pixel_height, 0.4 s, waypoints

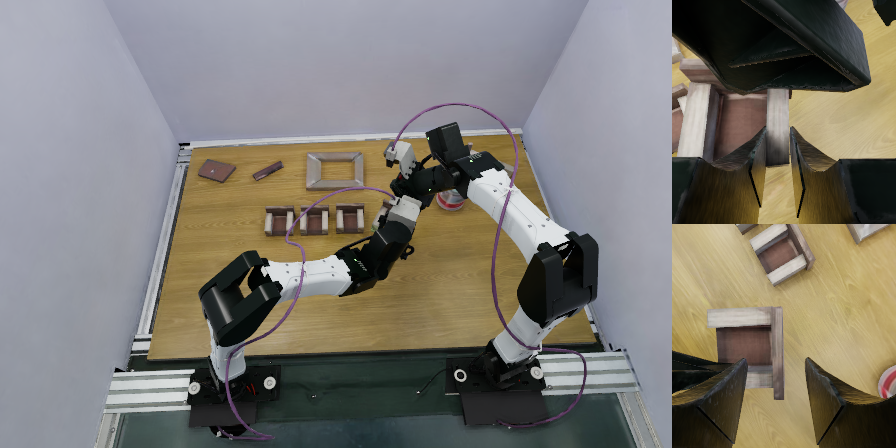R 139 770 545, -62 72 31, 47 3 88, 46. L 139 815 493, 43 33 84, 89 1 -46, 16. Camera 970, -2 85 53, 100 2 0

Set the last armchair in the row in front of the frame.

R398208168503500503501 L401230155500500500495
